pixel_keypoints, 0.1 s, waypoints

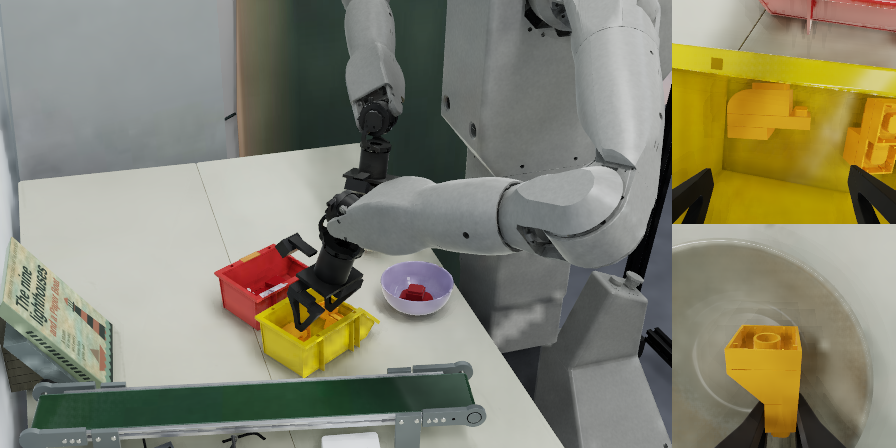R 64 -12 1984, -10 95 31, -93 -20 32, 16. L -34 152 1644, -29 79 55, 59 -30 74, 82. Camera 1054, 0 -86 -52

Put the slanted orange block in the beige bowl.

R539410502536497503528494500 L494552500492617501453651498
